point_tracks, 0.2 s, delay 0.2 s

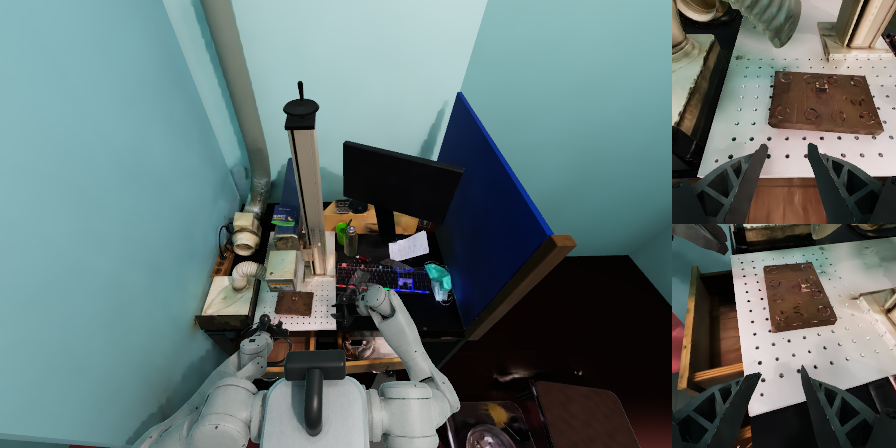R -12 349 1126, -66 34 67, 25 -74 62, 40. L -246 385 1105, 2 -7 100, 100 -3 -2, 39. Camera 1163, -2 -66 -76
0: (353.9, 306.3, 1.046)
1: (331.0, 317.5, 1.107)
2: (334.8, 303.7, 1.144)
10: (265.9, 335.5, 0.985)
11: (281.5, 321.0, 1.105)
12: (266.6, 321.3, 1.106)

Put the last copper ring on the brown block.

0: (353.9, 306.3, 1.046)
1: (331.0, 317.6, 1.107)
2: (334.8, 303.6, 1.145)
10: (265.5, 336.7, 0.980)
11: (281.1, 322.1, 1.099)
12: (266.0, 322.4, 1.100)
